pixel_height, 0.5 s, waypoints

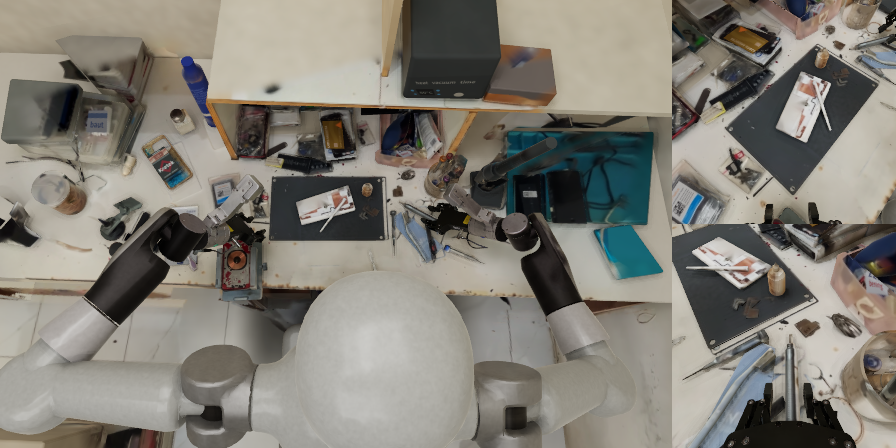R 263 1127 389, -65 64 40, 52 0 85, 34. L -199 1030 325, 39 85 36, 69 0 -73, 39. Camera 1168, 0 95 31, 100 0 0

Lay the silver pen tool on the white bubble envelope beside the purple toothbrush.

R424214015500500500493 L254227138500500500501
